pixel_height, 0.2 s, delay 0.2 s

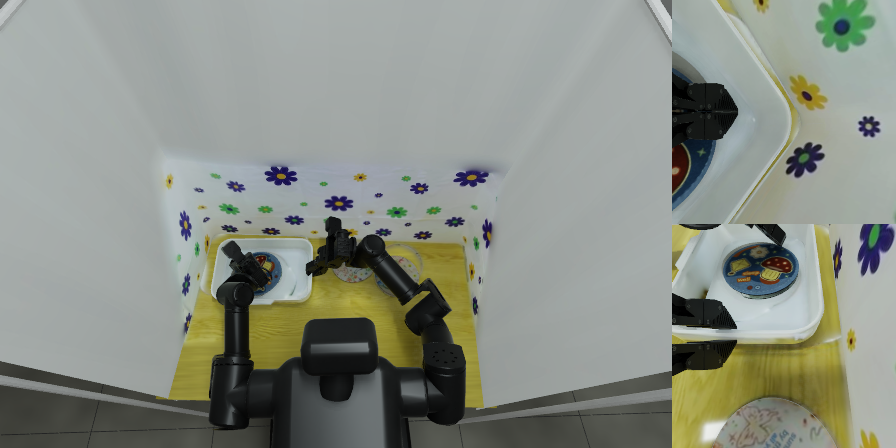R -102 1280 526, -47 88 0, 88 47 0, 14. L -402 1323 586, -51 75 42, 68 5 73, 0. Camera 1349, -1 87 49, 100 1 0

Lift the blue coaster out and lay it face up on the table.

R312272069500500500492 L236262043500502498514
